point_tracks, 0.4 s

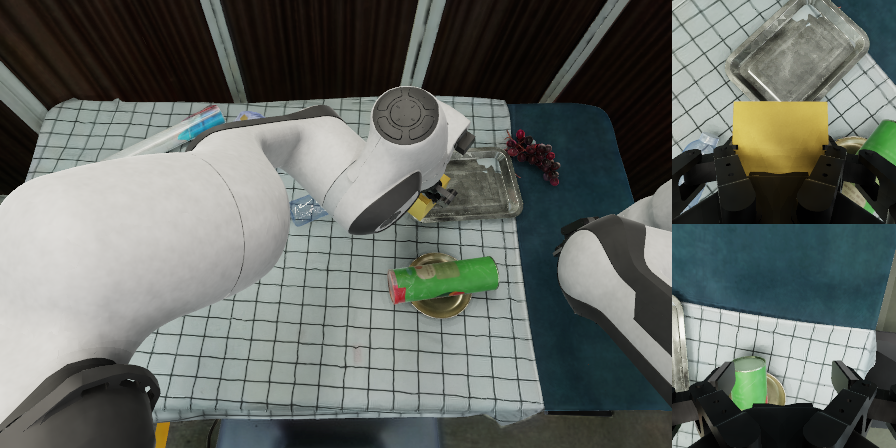R 369 90 651, -1 40 92, 13 91 -39, 85. L 153 -68 747, 24 14 96, 75 60 -28, 57. Camera 836, 0 -40 -92
0: (619.3, 256.1, 0.540)
1: (559.3, 249.8, 0.671)
2: (583.0, 314.2, 0.630)
10: (416.9, 168.5, 0.632)
11: (438.0, 199.1, 0.737)
12: (403.8, 174.5, 0.758)

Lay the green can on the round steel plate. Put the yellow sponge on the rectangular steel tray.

0: (620.1, 257.1, 0.539)
1: (559.5, 250.7, 0.670)
2: (583.7, 315.3, 0.628)
10: (456.9, 141.8, 0.658)
11: (461.3, 168.5, 0.769)
12: (445.1, 157.4, 0.779)
